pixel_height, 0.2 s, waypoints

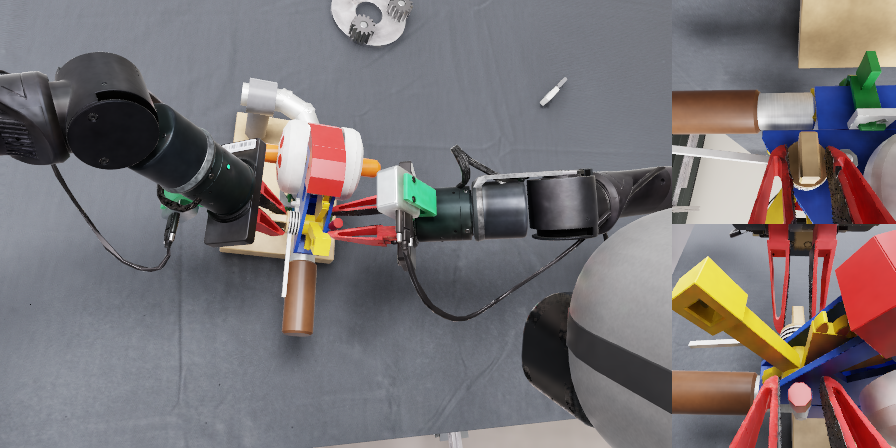R 133 518 188, -88 48 4, 3 -2 100, 20. L 61 531 193, 63 77 -3, 7 -1 100, 18. Camera 700, 22 92 33, 97 -24 0

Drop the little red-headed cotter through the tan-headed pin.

R353222188500500500501 L267215177499500500501
